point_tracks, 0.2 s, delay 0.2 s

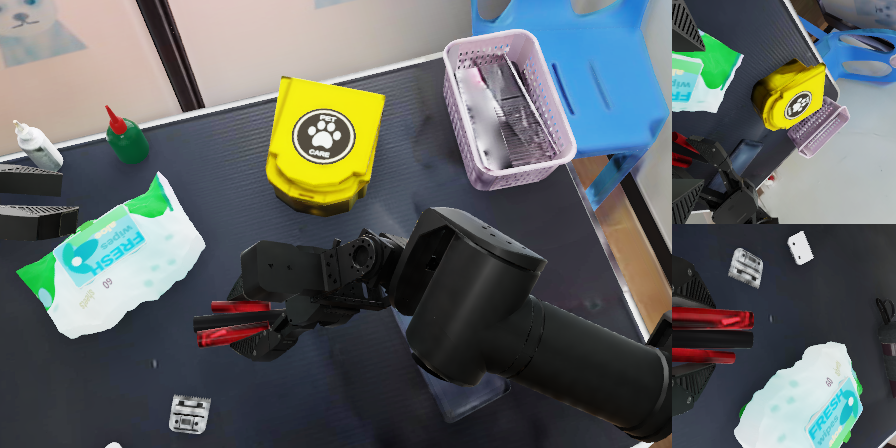R -113 117 787, -66 35 67, -13 -92 36, 52. L -273 -24 712, 85 3 53, 48 36 -80, 108. Camera 827, 0 -37 -93
0: (304.2, 292.6, 0.707)
1: (244.1, 350.4, 0.774)
2: (239.7, 292.4, 0.800)
10: (-42.2, 196.6, 0.648)
11: (96.3, 223.4, 0.661)
12: (75.3, 184.0, 0.763)

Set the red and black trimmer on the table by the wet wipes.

0: (304.0, 300.2, 0.729)
1: (245.3, 350.8, 0.798)
2: (241.8, 304.0, 0.820)
10: (-41.3, 195.4, 0.651)
11: (96.4, 222.8, 0.662)
12: (76.4, 183.9, 0.765)
